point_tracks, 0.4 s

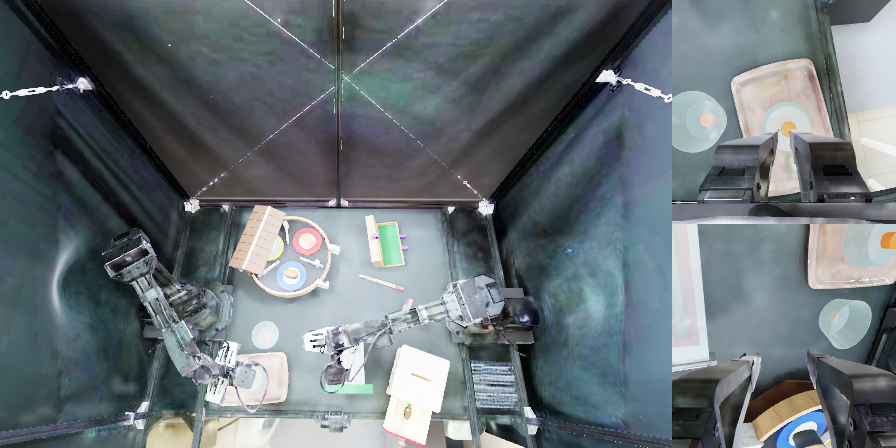R -57 346 1027, -41 35 84, -91 -8 -41, 35. L -267 432 990, 35 47 81, -19 88 -43, 8. Camera 1245, 0 -42 -91
0: (333.3, 337.6, 0.926)
1: (325.4, 340.1, 1.038)
2: (308.2, 341.3, 1.015)
10: (216.3, 369.6, 0.892)
11: (241.2, 380.3, 0.984)
12: (244.1, 369.9, 0.996)

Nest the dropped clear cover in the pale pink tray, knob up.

0: (309.1, 326.2, 0.949)
1: (303.4, 331.7, 1.058)
2: (286.3, 332.2, 1.036)
10: (216.4, 369.6, 0.892)
11: (241.1, 380.3, 0.984)
12: (244.2, 369.9, 0.995)
